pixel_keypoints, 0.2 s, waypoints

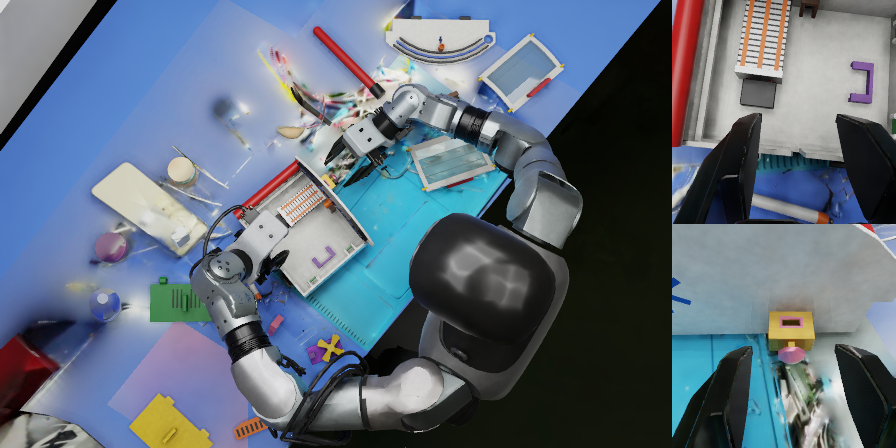R 5 -90 1196, -68 63 38, -63 -77 13, 44. L -99 32 1132, 43 -26 86, 71 69 -14, 41. Camera 1206, 0 -18 -98

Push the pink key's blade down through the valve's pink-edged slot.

R552350500516445500490398500 L393598492447572492422537491
